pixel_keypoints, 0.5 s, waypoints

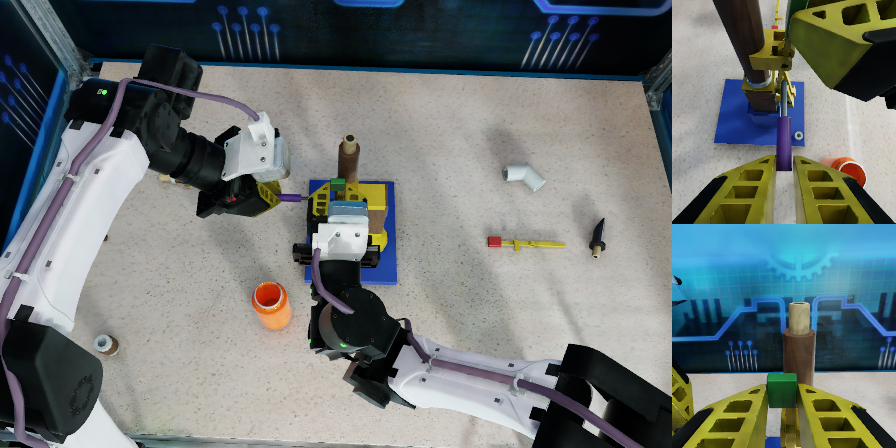R 2 -39 642, 1 -95 32, 100 2 2, 17. L -84 -37 678, 69 31 66, 2 90 -44, 9. Camera 826, 1 -43 -90

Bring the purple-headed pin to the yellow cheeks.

R503601516494461517510461516 L356403500436466503436446497
